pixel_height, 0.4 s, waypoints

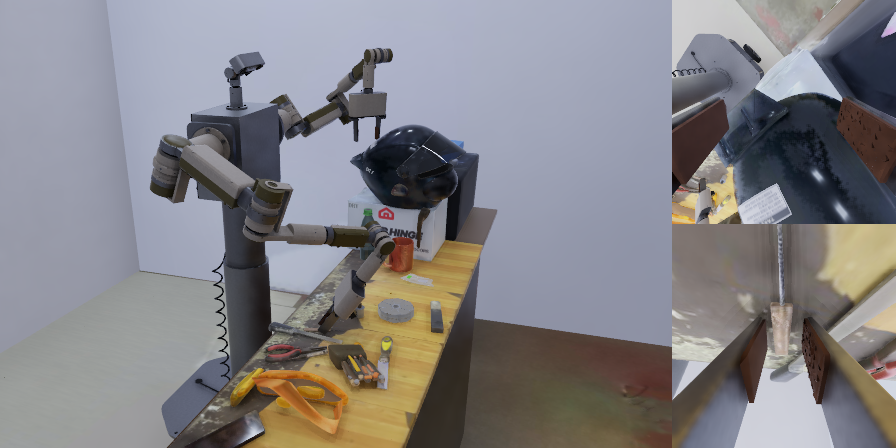R -34 855 1494, -57 82 1, -2 0 -100, 26. L 117 466 2244, -1 100 0, 89 1 45, 84. Camera 872, 0 34 94, 100 0 0

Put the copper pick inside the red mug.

R324326017500500500481 L367137406500500500500
